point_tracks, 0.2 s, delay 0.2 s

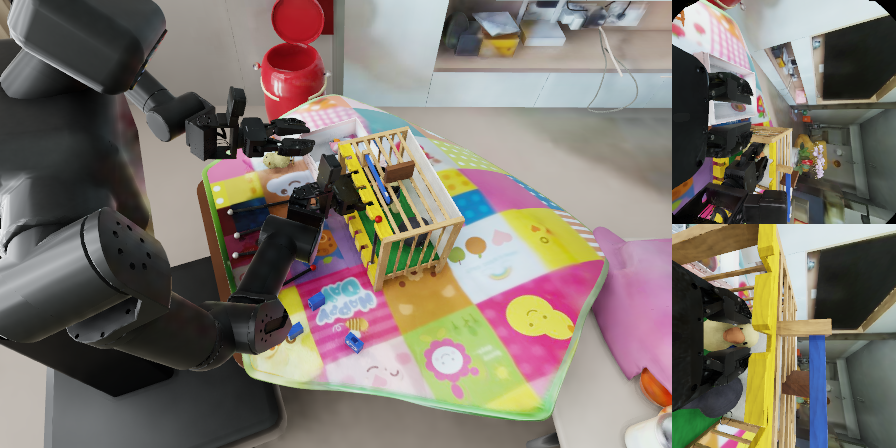R 136 -106 1007, 89 -29 36, 44 74 -50, 39. L -69 -216 1000, 92 -10 38, 31 79 -53, 35. Camera 915, 0 -56 -83
0: (348.3, 193.6, 0.964)
1: (384.7, 173.0, 1.022)
2: (396.9, 189.5, 0.992)
10: (259.7, 137.4, 0.954)
11: (311.1, 144.0, 0.985)
12: (304.9, 128.9, 1.014)

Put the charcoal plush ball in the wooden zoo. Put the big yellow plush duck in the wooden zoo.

0: (349.6, 193.4, 0.966)
1: (390.0, 178.3, 1.014)
2: (394.1, 183.8, 1.004)
10: (259.5, 138.1, 0.955)
11: (310.8, 144.9, 0.987)
12: (304.5, 129.5, 1.017)
